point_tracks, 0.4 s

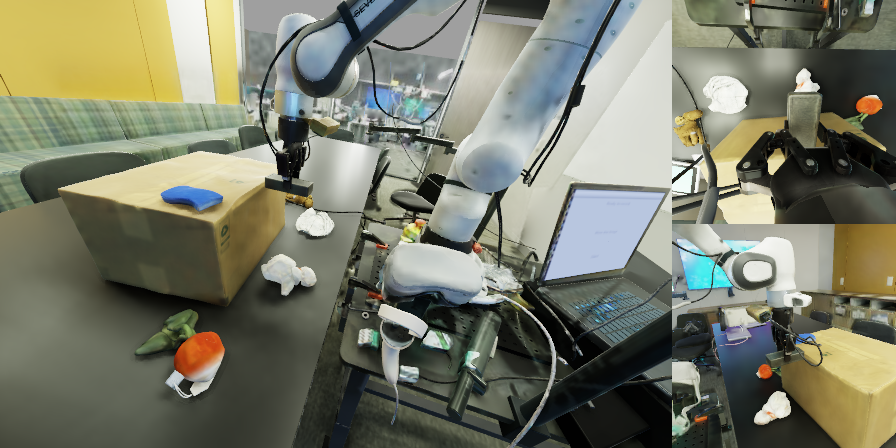R -125 -115 598, -15 86 49, -23 46 -86, 51. Camera 512, 15 -86 -49
0: (293.6, 137.2, 0.539)
1: (296.2, 179.2, 0.628)
2: (285.8, 186.5, 0.568)

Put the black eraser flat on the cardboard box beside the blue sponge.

0: (263.7, 114.4, 0.506)
1: (267.2, 163.6, 0.579)
2: (261.7, 166.3, 0.552)
